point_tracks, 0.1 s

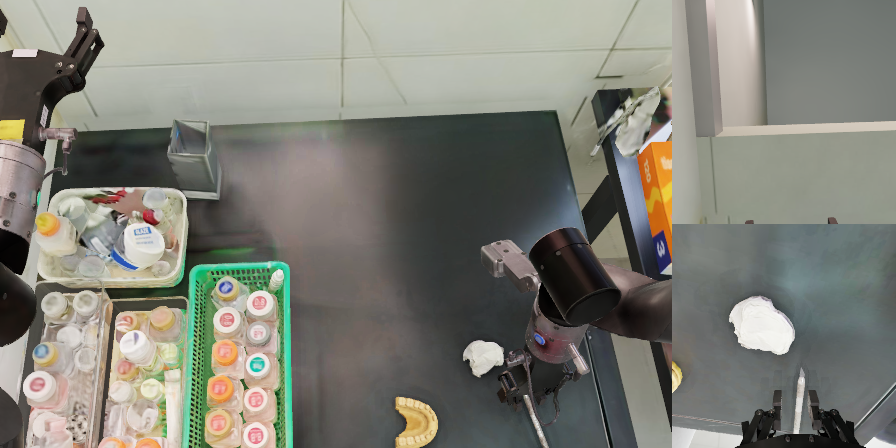R 243 218 856, 4 65 76, 96 -23 15, 25. L -264 -178 606, 0 -91 42, 100 0 0, 71. Camera 897, 0 -44 -90
0: (547.4, 347.7, 0.765)
1: (512.0, 401.2, 0.853)
2: (544.6, 391.7, 0.860)
10: (13.4, 140.2, 0.556)
11: (90.8, 25.1, 0.606)
12: (-10.7, 25.2, 0.606)

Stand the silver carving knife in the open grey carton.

0: (552.3, 340.3, 0.767)
1: (519.7, 394.3, 0.855)
2: (552.2, 385.0, 0.860)
10: (13.4, 140.9, 0.557)
11: (90.7, 26.0, 0.607)
12: (-10.6, 26.1, 0.607)
